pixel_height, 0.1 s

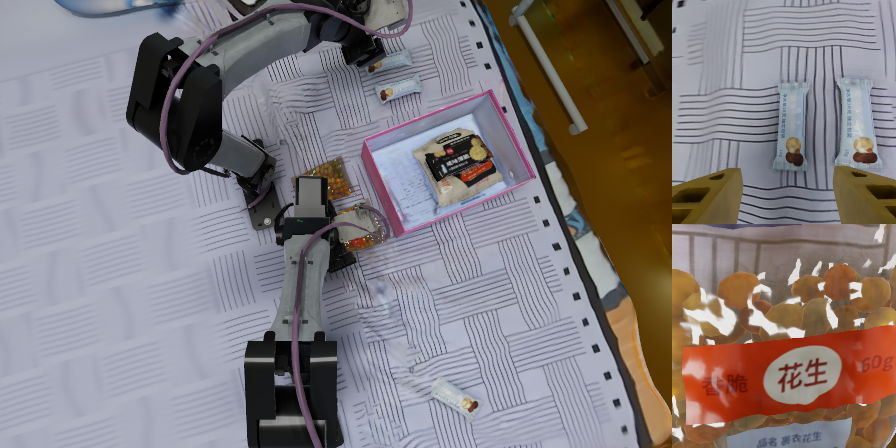R 2 795 99, 27 95 11, 39 0 -92, 83. L 75 663 474, 55 76 34, 33 18 -93, 46. Camera 804, 0 99 16, 100 0 0

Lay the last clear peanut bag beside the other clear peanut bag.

R337238009498500500495 L374038141500500500501
